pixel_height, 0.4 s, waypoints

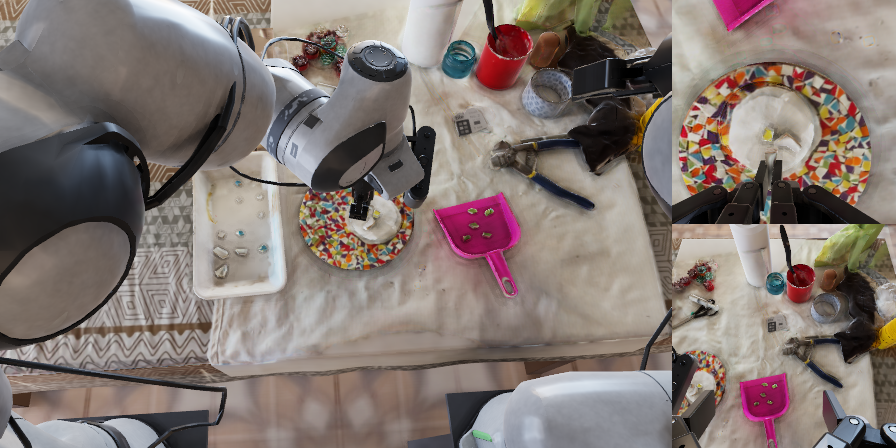R 320 463 373, -5 87 48, 100 1 7, 88. L 62 801 394, 2 100 -3, -19 -2 -98, 8. Camera 863, 2 91 41, 100 -2 0

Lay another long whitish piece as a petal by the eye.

L360205051502500502492
